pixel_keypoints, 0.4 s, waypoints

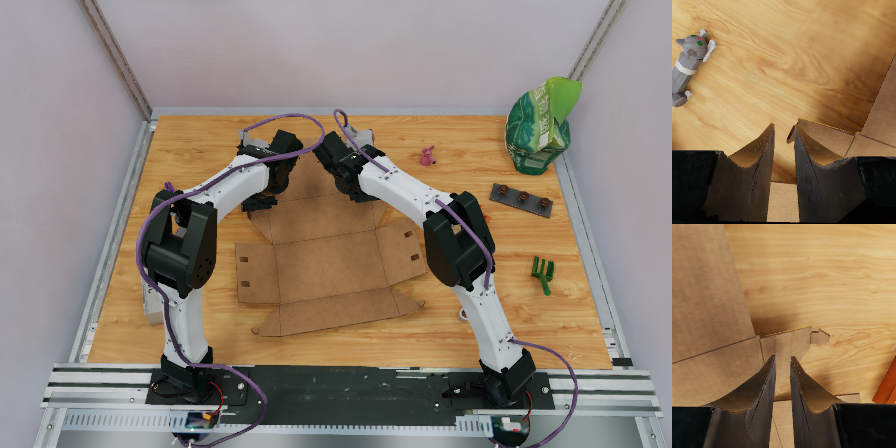R 94 -74 1068, 33 -11 94, 93 -11 -34, 14. L -211 -41 1049, -49 6 87, 86 -12 50, 14. Camera 956, -1 -50 -87

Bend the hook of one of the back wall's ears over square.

R528458499536456499552452494 L429467501419475503402477499
